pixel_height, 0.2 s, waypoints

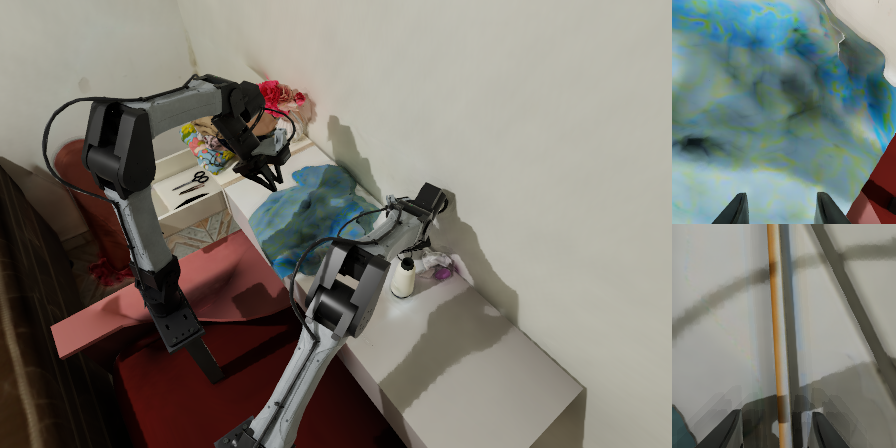R 164 806 606, 2 88 48, 98 -11 16, 27. L -143 655 668, 52 82 -24, -39 -2 -92, 28. Camera 935, 0 77 64, 100 0 0

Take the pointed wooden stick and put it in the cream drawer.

R402241136499501500473 L275182281500500499501
